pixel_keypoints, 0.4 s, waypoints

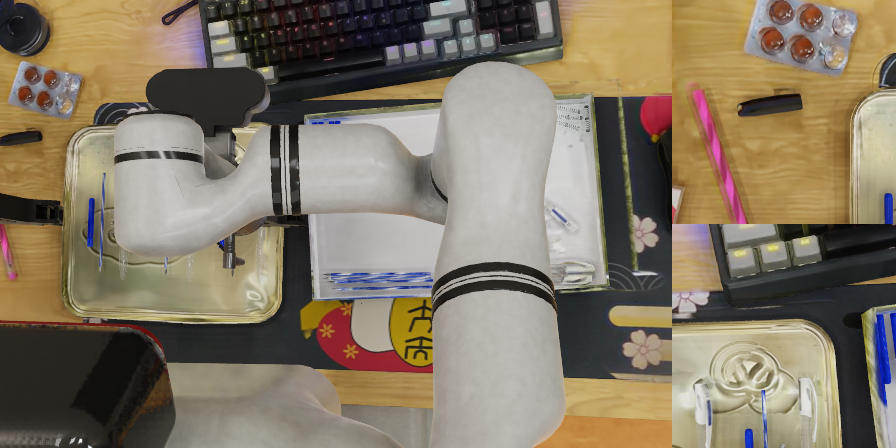R -64 -6 831, 15 8 99, 99 1 -15, 13. L -319 -8 869, 14 8 99, 99 1 -15, 15. Camera 862, -15 -8 -99

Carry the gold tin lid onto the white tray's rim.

R420479550430495543464496543 L170478548245493541212493542
